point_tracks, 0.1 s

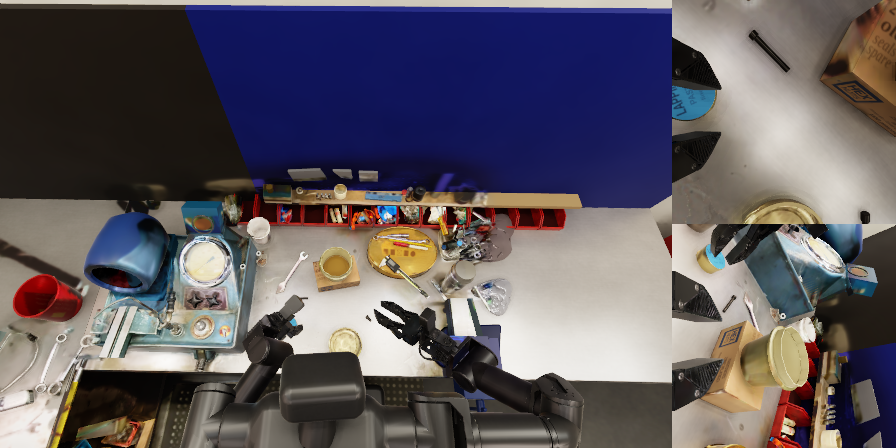R 151 291 1189, -72 -35 60, 67 -54 50, 34. L -153 370 1300, 28 20 94, 67 66 -33, 39. Camera 1402, -1 -45 -89
0: (409.8, 327.3, 1.117)
1: (375.2, 314.2, 1.175)
2: (384.8, 303.7, 1.202)
10: (281.8, 325.3, 1.187)
11: (300.3, 328.8, 1.290)
12: (290.4, 316.8, 1.310)

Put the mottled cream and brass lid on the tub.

0: (407.8, 333.7, 1.112)
1: (372.7, 318.8, 1.161)
2: (382.3, 308.6, 1.191)
10: (291.2, 328.2, 1.192)
11: (309.2, 330.7, 1.295)
12: (300.7, 319.8, 1.313)
